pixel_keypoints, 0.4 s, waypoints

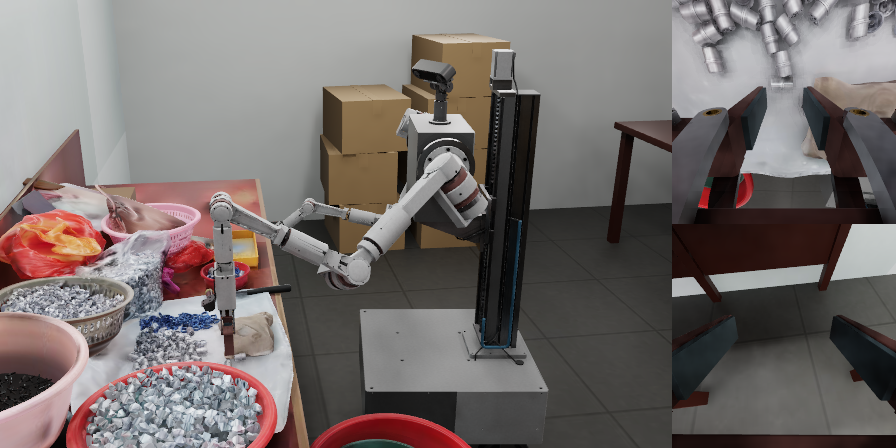R -352 130 2776, -77 60 21, 0 -34 94, 77. L -243 275 1633, 0 94 34, -16 -33 93, 33. Base. Head 32 38. Camera 880, 0 -94 -34

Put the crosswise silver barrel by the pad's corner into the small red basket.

R433523500 L392622504396684506394703502 B500500500 E499500
